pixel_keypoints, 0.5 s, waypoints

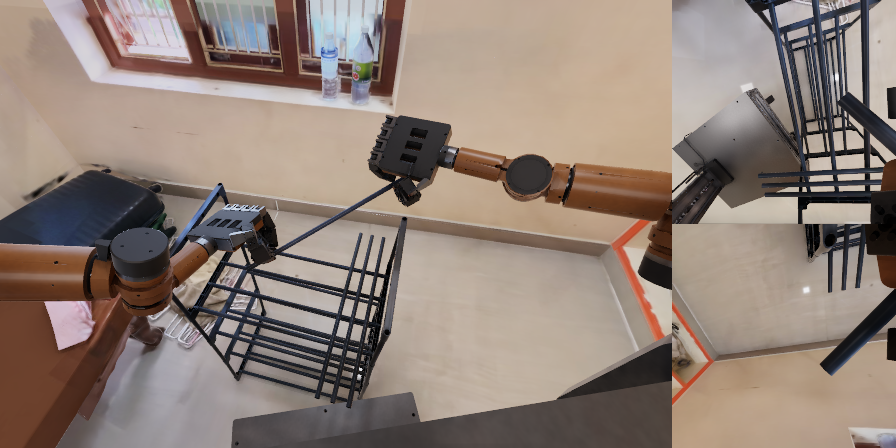R 145 -111 817, 18 38 91, 44 79 -42, 11, tips -96 -82 141, -87 -101 142, -55 -104 134, -37 -90 43, -19 -109 35. L -168 81 825, 41 78 48, -23 -42 88, 10, tips -97 82 141, -86 101 142, -55 105 133, -37 90 43, -18 109 36. Base. Head -8 50. Camera 947, 0 -64 -76

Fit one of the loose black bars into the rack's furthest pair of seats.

R558399499556430499558442505t499500500i500500500m500500500r500500499l500500500 L408441534427496534425503544t500500499i500500500m499501499r500500500l500500500 E500499
